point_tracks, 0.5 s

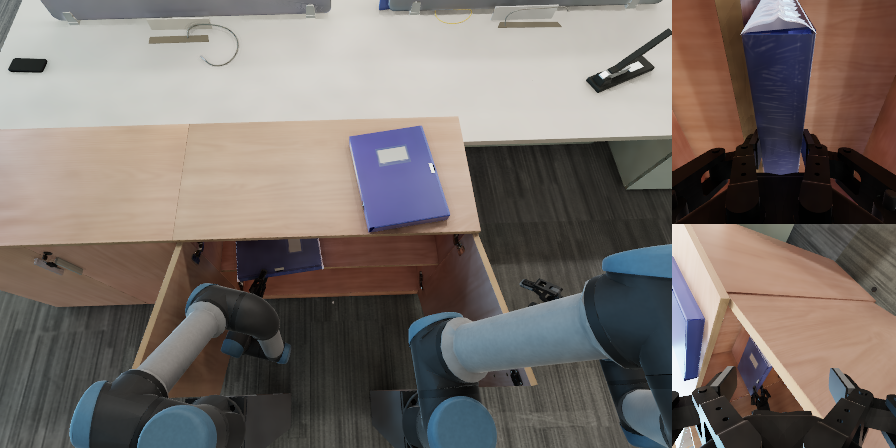R 507 187 1011, -50 -22 84, 48 74 47, 85. L -274 198 1457, 33 -86 39, 0 -41 -91, 35. Camera 1442, -1 -40 -92
0: (574.3, 313.6, 0.910)
1: (523.1, 281.5, 0.987)
2: (532.6, 307.5, 1.036)
10: (251.1, 305.8, 1.410)
11: (262.8, 273.8, 1.432)
12: (265.3, 278.0, 1.482)

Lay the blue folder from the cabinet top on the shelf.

10: (251.3, 305.7, 1.411)
11: (261.8, 272.1, 1.414)
12: (266.1, 279.3, 1.501)
